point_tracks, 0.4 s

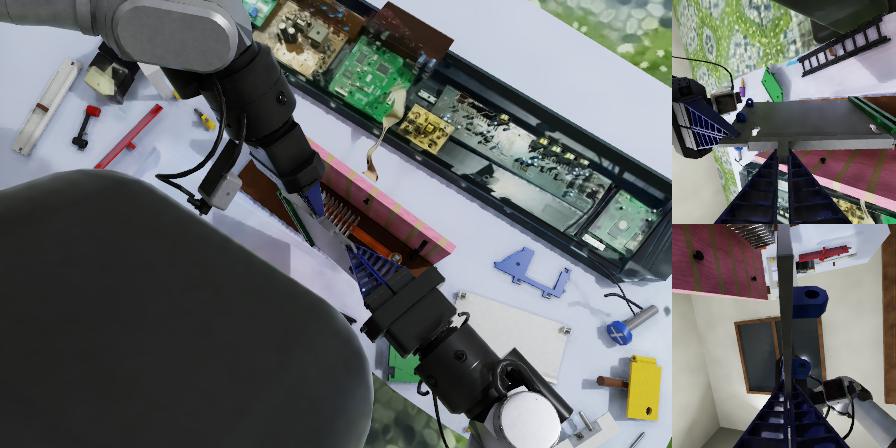R 22 34 737, -63 -69 35, -77 60 -20, 4. L -27 -18 750, 33 69 65, -53 -43 73, 10. Camera 989, 0 -18 -98
0: (415.4, 319.6, 0.695)
1: (359.6, 244.7, 0.740)
2: (345.5, 255.9, 0.735)
10: (280.4, 138.6, 0.672)
11: (310.2, 205.5, 0.761)
12: (321.5, 214.9, 0.739)

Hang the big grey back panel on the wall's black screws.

0: (415.6, 319.7, 0.695)
1: (363.5, 241.8, 0.741)
2: (342.0, 259.0, 0.734)
10: (280.6, 139.9, 0.672)
11: (312.2, 208.2, 0.757)
12: (319.8, 214.5, 0.742)
